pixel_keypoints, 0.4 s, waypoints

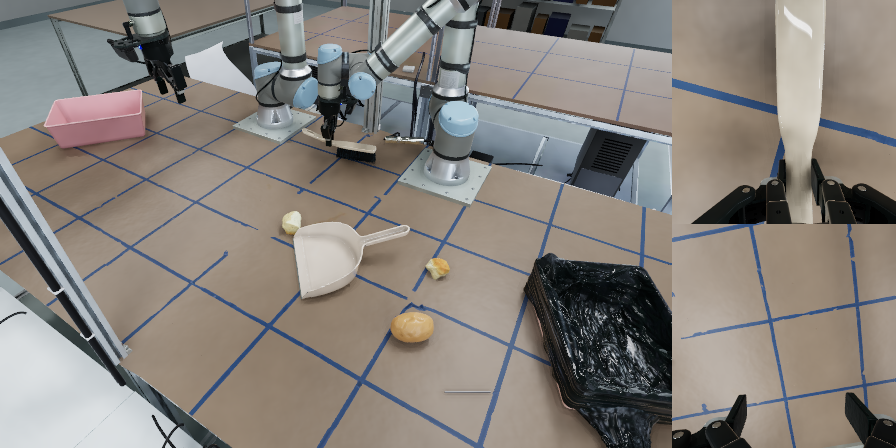R -447 -346 1082, 4 73 68, -74 -44 51, 87. L -22 -299 1420, -1 76 65, -28 63 -73, 26. Camera 763, 0 -76 -65

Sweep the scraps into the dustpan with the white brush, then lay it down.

L494321489493370496495367483
